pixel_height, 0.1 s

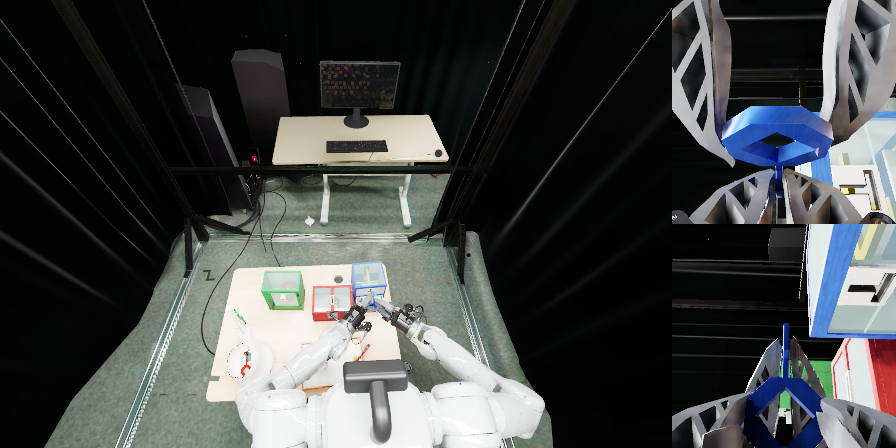R 152 1088 474, -78 0 62, -1 100 0, 40. L 137 1088 513, 64 0 77, -1 100 1, 3. Camera 1274, -1 77 64, 100 1 0

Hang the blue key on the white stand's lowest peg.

R376304185500500500513 L372296185500500500497
